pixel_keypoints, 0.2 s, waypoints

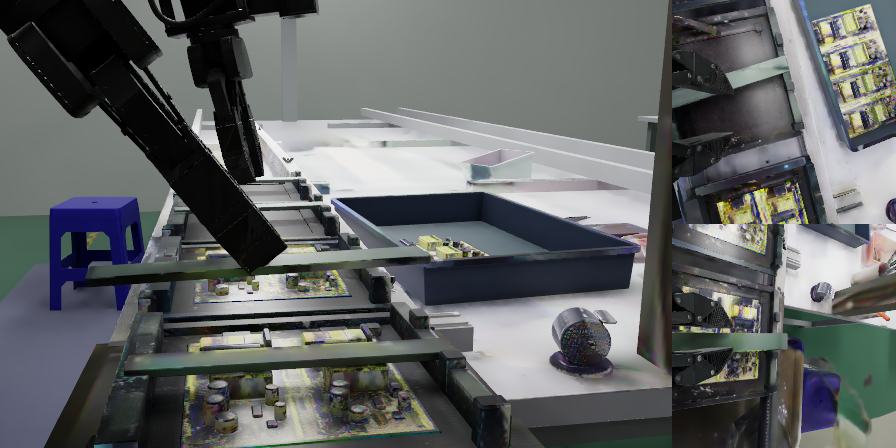R -45 10 395, 59 75 31, 23 21 -95, 24. L -104 -59 840, 22 96 18, -9 20 -98, 48. Camera 254, 0 -98 -21

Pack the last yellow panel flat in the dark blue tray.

R273265500417521473422532530 L388270476400432469423419475
